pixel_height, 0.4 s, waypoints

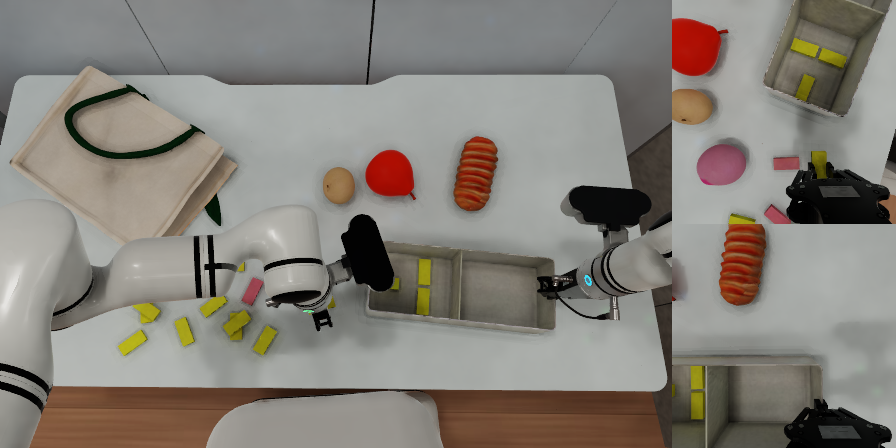R 336 777 122, 0 100 0, 99 0 -11, 2. L -37 777 106, 3 100 1, 28 0 -96, 19. Camera 841, -1 96 30, 100 1 0

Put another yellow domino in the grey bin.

R553294064500500500498 L364282107501450487481
